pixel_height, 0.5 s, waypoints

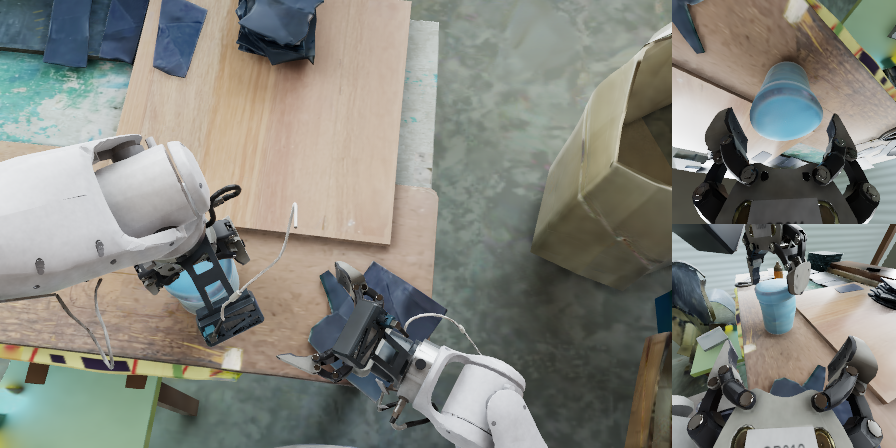R -43 836 191, -87 3 49, 49 2 87, 126. L -172 821 237, 1 100 0, -88 1 -47, 112. Camera 930, 0 94 34, 100 0 0

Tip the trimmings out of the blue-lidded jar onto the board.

R271300083501490502500 L198269106500500500458
